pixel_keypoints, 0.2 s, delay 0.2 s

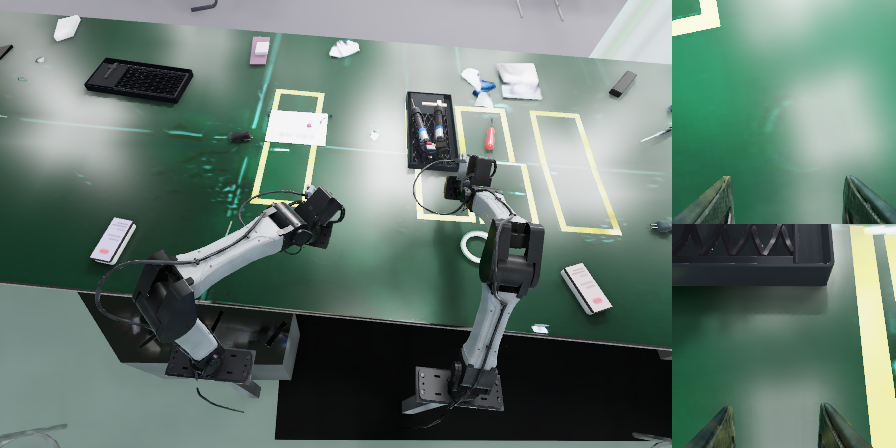R 371 -121 1141, 1 -23 97, 100 6 0, 39. L -54 16 932, 11 0 99, 96 25 -10, 50. Camera 973, 3 -51 -86

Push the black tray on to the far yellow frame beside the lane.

R633442485610428484633430483 L470510500493515500465503500
